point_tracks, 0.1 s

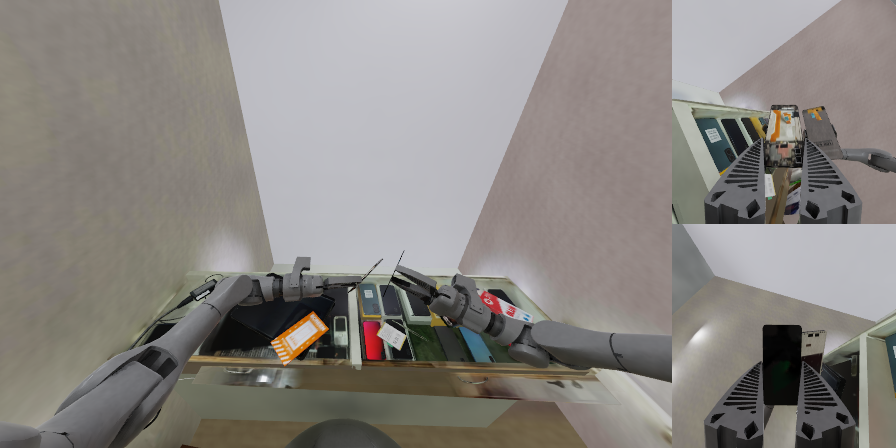R 191 159 600, -84 -39 37, 3 65 76, 65. L 64 199 669, 98 -1 19, 17 -46 -87, 68. Base. Camera 662, 0 -87 -50
0: (437.8, 295.7, 0.557)
1: (400.8, 268.8, 0.568)
2: (394.9, 281.1, 0.633)
10: (319.9, 284.2, 0.646)
11: (357.9, 279.0, 0.631)
12: (351.5, 284.1, 0.708)
base: (0.000, 0.000, 0.000)

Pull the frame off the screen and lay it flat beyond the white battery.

0: (439.1, 296.2, 0.555)
1: (401.6, 270.0, 0.571)
2: (396.3, 280.9, 0.629)
10: (321.5, 285.0, 0.652)
11: (357.7, 283.0, 0.656)
12: (353.6, 284.8, 0.698)
base: (0.000, 0.000, -0.001)
